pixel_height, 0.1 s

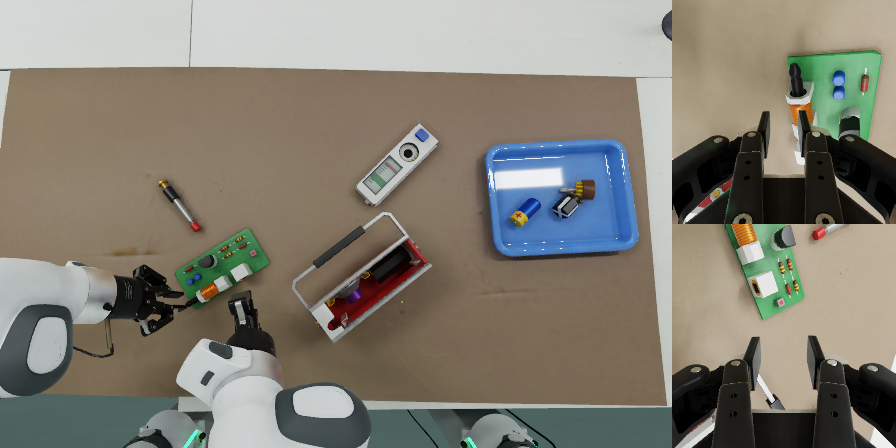R -158 655 -71, -24 86 46, -16 -50 85, 38. L -330 761 -75, 38 91 -14, -34 28 90, 27. Camera 867, 0 99 11, 100 0 0

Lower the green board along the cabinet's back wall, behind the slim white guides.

R279309222496514501501 L186302106509511513499
